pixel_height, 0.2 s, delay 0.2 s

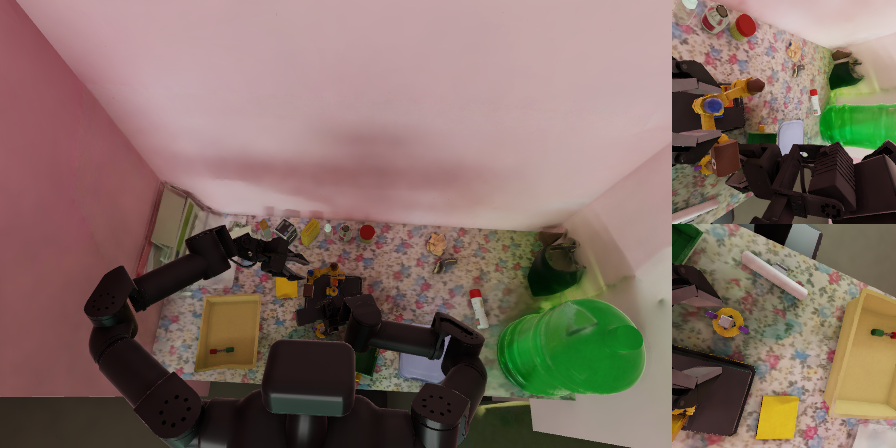R -35 1273 222, -33 94 -2, -24 -6 97, 63. L -96 1142 347, 77 62 -15, -20 0 -98, 38. Camera 1399, 0 92 40, 100 -1 0

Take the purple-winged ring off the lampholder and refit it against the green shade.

R322327097504493467501 L292285244487517473519
